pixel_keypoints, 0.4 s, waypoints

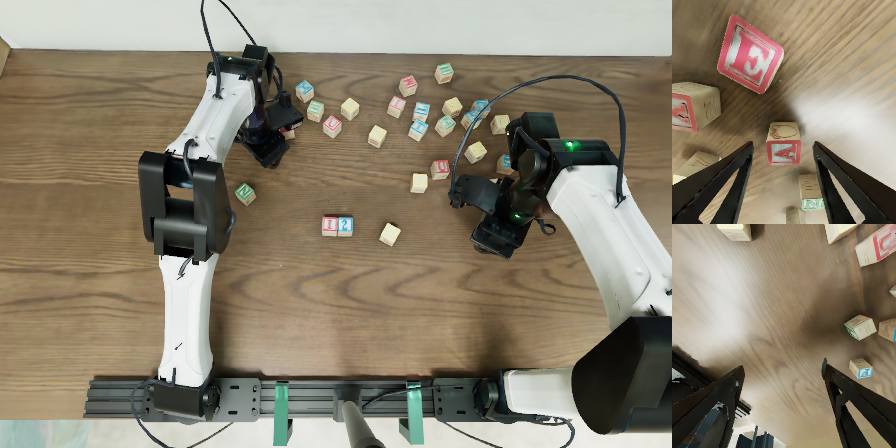R 270 9 704, -1 34 94, 49 -82 30, 79. L -151 -148 850, 0 33 94, 69 68 -23, 63. Camera 787, 2 -32 -95

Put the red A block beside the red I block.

R683468500641545499664472501 L416353515438418513415385511
